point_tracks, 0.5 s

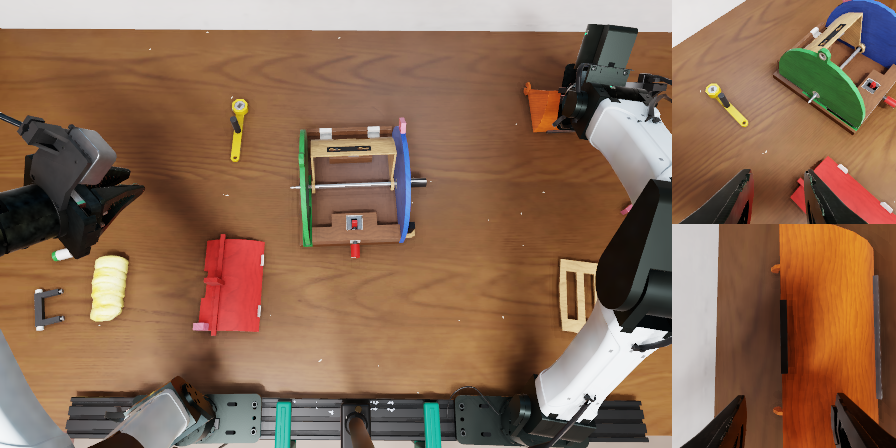R 428 -226 780, 45 -32 84, 2 94 34, 40. L -247 -46 533, 55 -34 77, 69 70 -18, 25. Camera 786, 0 -32 -95
0: (584.2, 99.7, 0.680)
1: (586.1, 75.6, 0.770)
2: (580.4, 111.5, 0.790)
10: (18.0, 219.0, 0.442)
11: (139.5, 198.1, 0.529)
12: (116.5, 172.5, 0.538)

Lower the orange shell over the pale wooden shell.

0: (585.2, 97.6, 0.687)
1: (589.7, 73.7, 0.776)
2: (584.3, 109.6, 0.796)
10: (53.7, 250.3, 0.485)
11: (166.7, 227.2, 0.559)
12: (147.6, 205.0, 0.575)
